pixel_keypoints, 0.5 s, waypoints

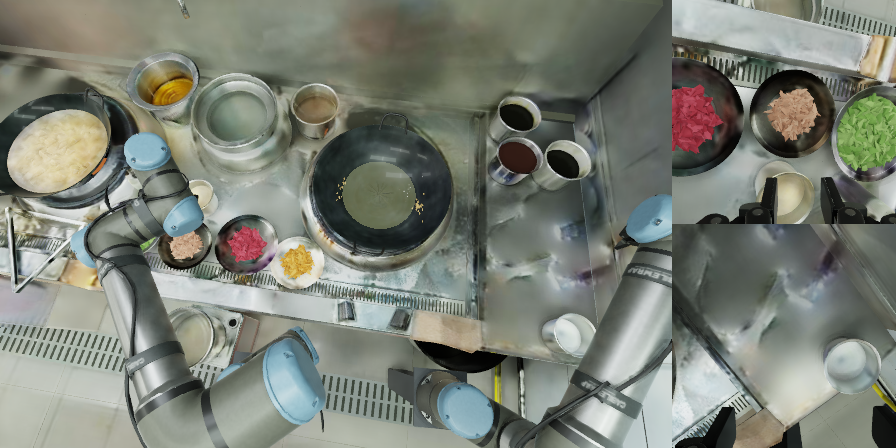R 653 80 744, 3 34 94, 70 66 -26, 88. L -434 -38 915, -28 33 90, -96 -8 -27, 32. Camera 1207, 0 -35 -94

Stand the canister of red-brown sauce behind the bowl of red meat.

R848532500777532499821580501 L333452503330479504348481501
